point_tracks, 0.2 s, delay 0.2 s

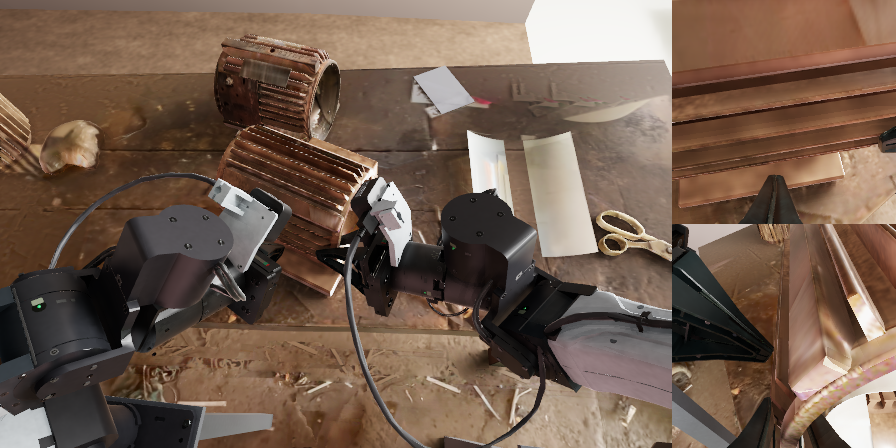R -7 34 454, -88 -14 45, 42 -66 62, 15. L -77 35 466, 47 -23 85, 81 50 -31, 0. Camera 554, -5 -46 -89
0: (427.9, 271.0, 0.401)
1: (323.8, 262.1, 0.443)
2: (336.2, 241.8, 0.465)
10: (200.4, 287.9, 0.364)
11: (280.9, 256.0, 0.463)
12: (268.8, 247.6, 0.469)

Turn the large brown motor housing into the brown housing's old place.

0: (468.0, 243.8, 0.402)
1: (363.3, 229.1, 0.450)
2: (369.9, 218.5, 0.462)
10: (223.4, 283.1, 0.358)
11: (292.2, 243.2, 0.460)
12: (278.4, 236.6, 0.465)
